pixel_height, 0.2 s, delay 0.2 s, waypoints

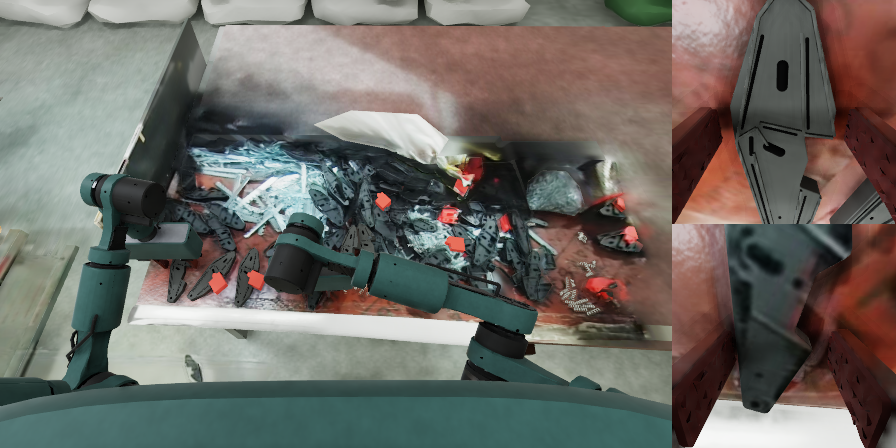R -41 666 217, 0 100 -1, 100 0 4, 42. L -351 665 284, 0 100 1, 100 0 1, 56. Base. Head 0 60. Camera 684, 0 87 50, 100 0 0

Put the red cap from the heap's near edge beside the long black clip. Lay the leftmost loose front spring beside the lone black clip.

R316283076500500500499 L184257058500502500459 B500500501 E500499
